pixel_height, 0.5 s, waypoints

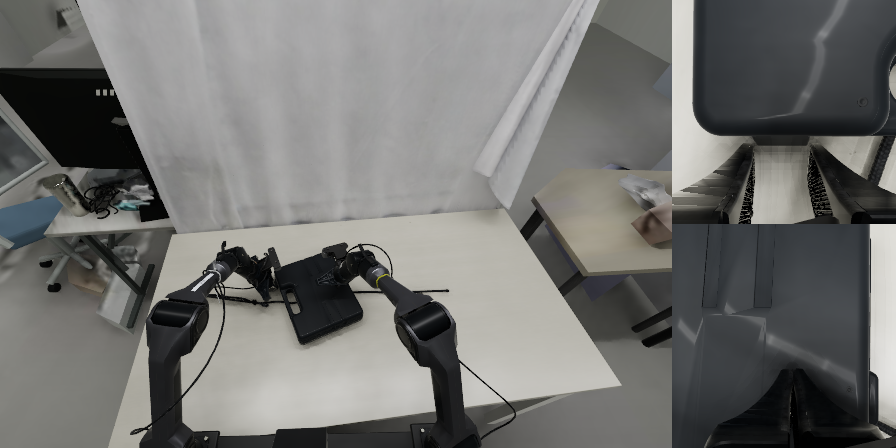R 6 863 509, -31 91 29, 88 17 43, 0. L -204 909 516, 33 93 16, 40 2 -92, 31. Camera 939, 1 76 66, 100 -1 0

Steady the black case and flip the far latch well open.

R335282068495501498500 L270284038485495530469
